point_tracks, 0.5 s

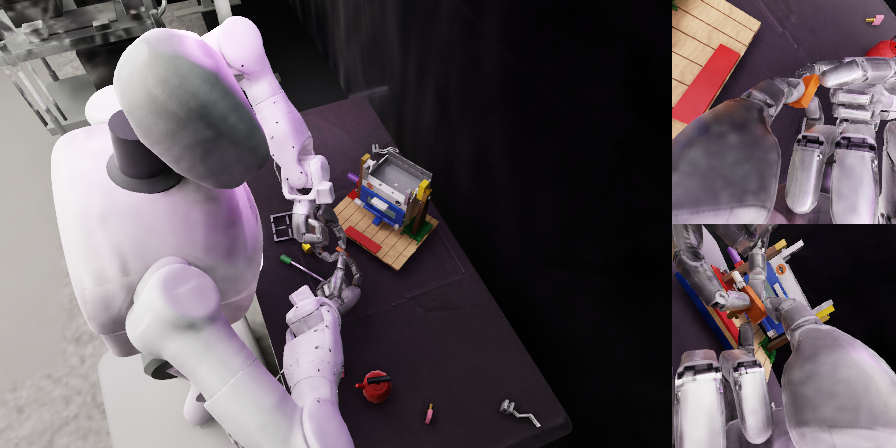R 23 82 1097, -2 -90 43, -33 -40 -85, 24, tips -49 -78 195, -47 -110 195, -27 -77 96, -7 -80 91, 11 -88 81. L 12 67 1108, 79 61 -6, -61 78 -14, 7, tips -43 87 188, -44 102 189, -27 77 97, -6 80 92, 12 87 83. Camera 1063, -1 -56 -83
0: (346.8, 305.0, 1.045)
1: (348.0, 260.3, 1.115)
2: (342.4, 254.3, 1.078)
3: (-0.049, -0.078, 0.195)
4: (-0.047, -0.110, 0.195)
5: (-0.027, -0.077, 0.096)
6: (-0.007, -0.080, 0.091)
7: (0.011, -0.088, 0.081)
10: (303.0, 221.9, 1.116)
11: (337.7, 255.3, 1.106)
12: (344.3, 246.7, 1.110)
13: (-0.043, 0.087, 0.188)
14: (-0.044, 0.102, 0.189)
15: (-0.027, 0.077, 0.097)
16: (-0.006, 0.080, 0.092)
17: (0.012, 0.087, 0.083)

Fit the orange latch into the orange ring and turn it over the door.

0: (347.0, 301.4, 1.047)
1: (348.1, 256.9, 1.117)
2: (342.7, 251.0, 1.081)
5: (-0.027, -0.077, 0.097)
10: (303.0, 221.9, 1.115)
11: (338.6, 254.1, 1.107)
12: (343.4, 247.8, 1.109)
